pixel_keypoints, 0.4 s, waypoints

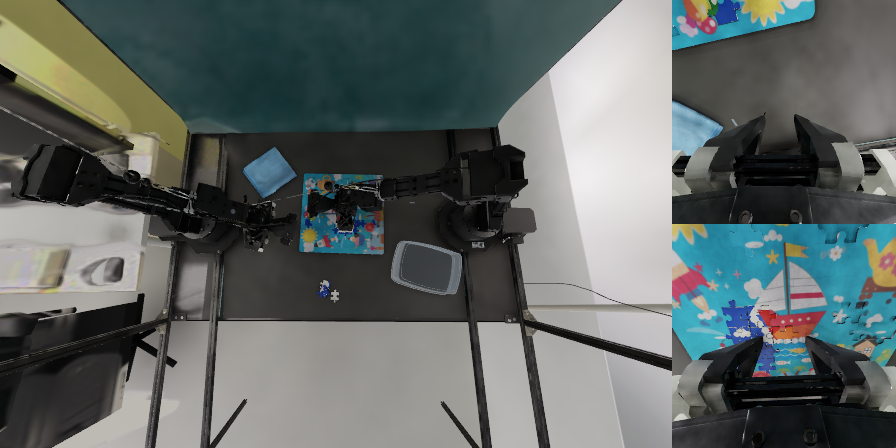R 36 -34 805, 3 20 98, 3 -98 20, 51. L -225 19 738, 1 20 98, -22 96 -19, 35. Camera 807, -2 -20 -98

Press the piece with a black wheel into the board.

R511472498510502497510470499 L422502499432526498438499500
